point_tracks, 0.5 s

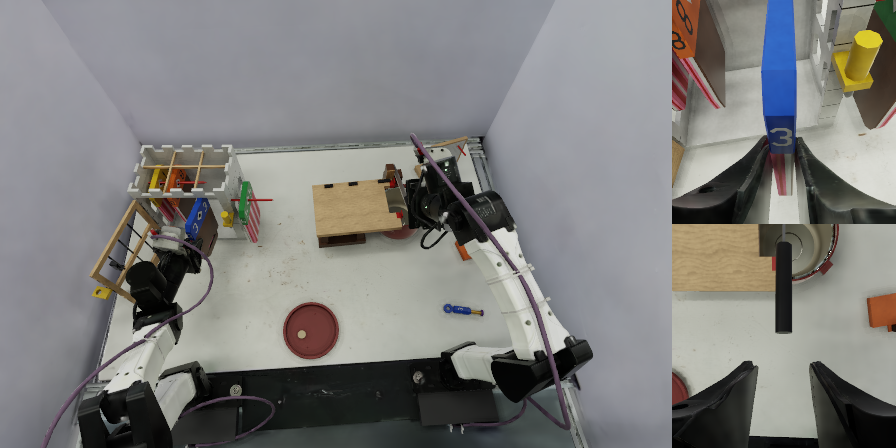R 191 -20 814, -6 -18 98, 99 -10 4, 37. L -354 42 925, 15 -78 61, 99 14 -5, 14. Camera 995, -1 -49 -87
0: (440.9, 224.5, 0.696)
1: (409.7, 216.1, 0.813)
2: (435.1, 213.5, 0.815)
10: (175.6, 282.6, 0.852)
11: (201.8, 241.7, 0.924)
12: (188.8, 239.7, 0.925)

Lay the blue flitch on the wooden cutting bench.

0: (441.0, 224.5, 0.696)
1: (409.6, 216.0, 0.813)
2: (435.5, 213.5, 0.815)
10: (165.2, 311.2, 0.811)
11: (196.8, 274.1, 0.903)
12: (189.3, 272.7, 0.906)
